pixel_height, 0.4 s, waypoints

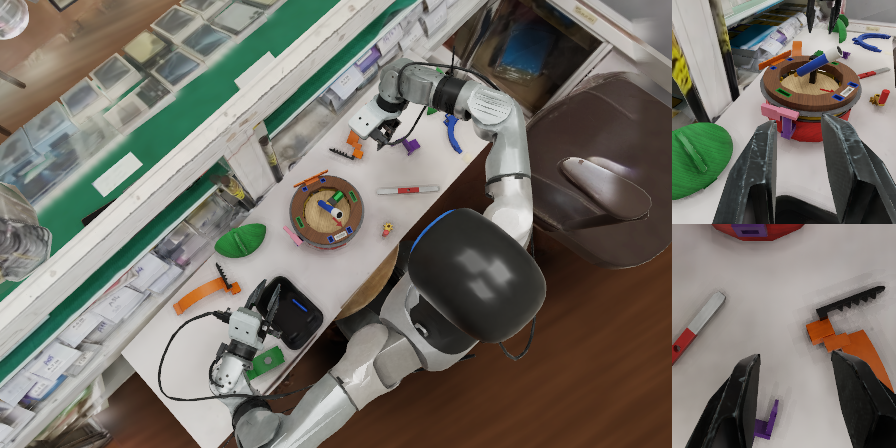R 77 824 391, -23 92 -32, -70 7 71, 38. L -124 761 67, 35 17 92, 94 -1 -35, 22. Camera 919, 0 97 24, 100 0 0

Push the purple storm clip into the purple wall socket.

R425135045502528511501 L270287158500500500499
